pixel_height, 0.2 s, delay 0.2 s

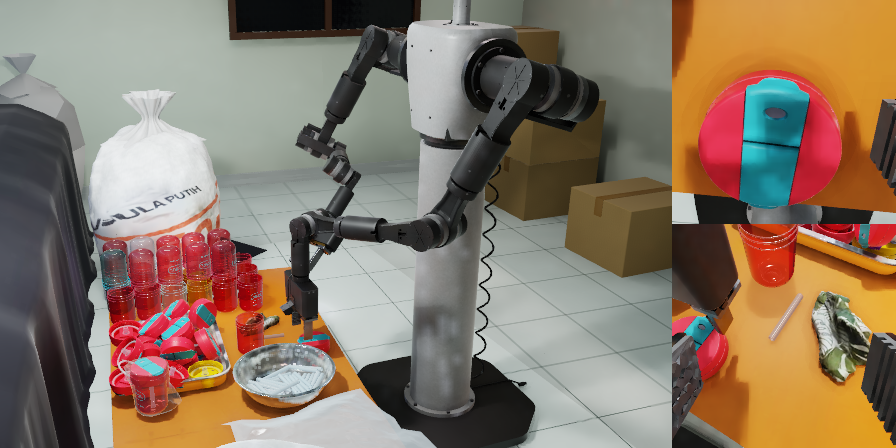R -94 795 1867, -51 68 -53, -71 1 70, 62. L -90 920 1718, 1 100 1, -40 -1 92, 80. Camera 987, 0 34 94, 100 0 0

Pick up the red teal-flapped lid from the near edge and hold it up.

R302262192500500500499 L303336044499500500500
